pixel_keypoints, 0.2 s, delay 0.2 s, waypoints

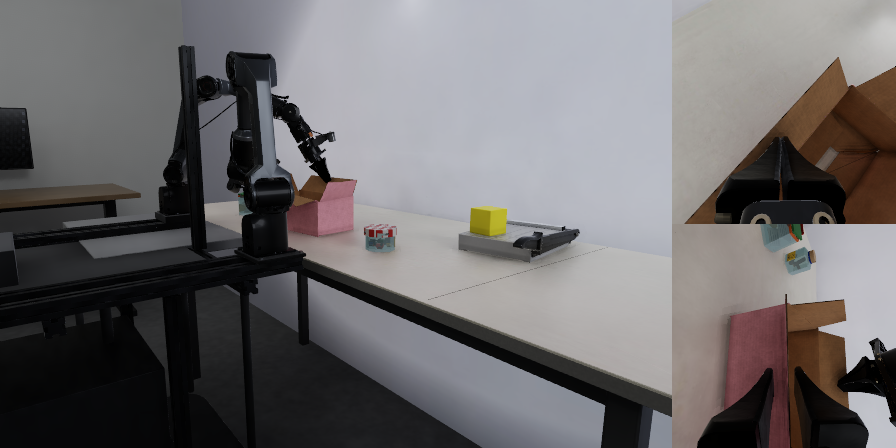R -181 -88 1358, 19 25 95, 31 -93 18, 19. L -29 -147 1464, 51 85 12, -7 17 -98, 0. Camera 271, -1 -98 -18

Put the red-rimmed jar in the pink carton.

R418426457430460460436436461 L466374488486425489486424489
